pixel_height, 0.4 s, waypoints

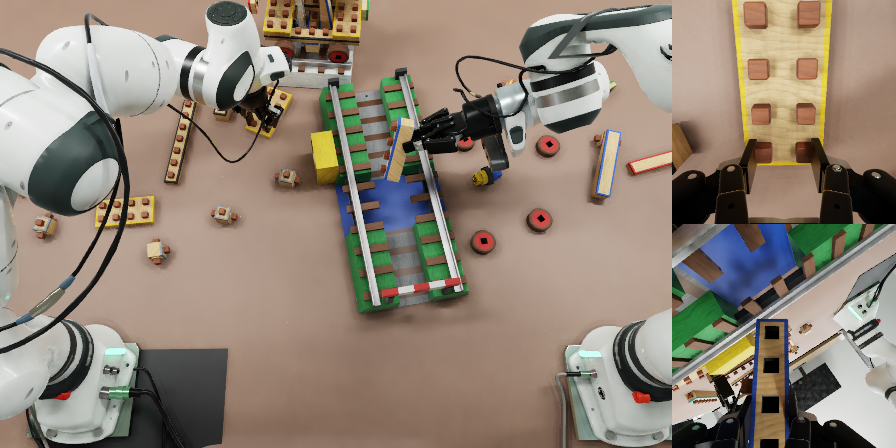R 136 854 493, -92 35 -15, -6 -52 -85, 32. L -190 1010 632, 0 100 0, 91 -1 -41, 46. Camera 1035, -1 94 35, 100 1 0

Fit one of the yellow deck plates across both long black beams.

R409142181500500500468 L254117064500505500460
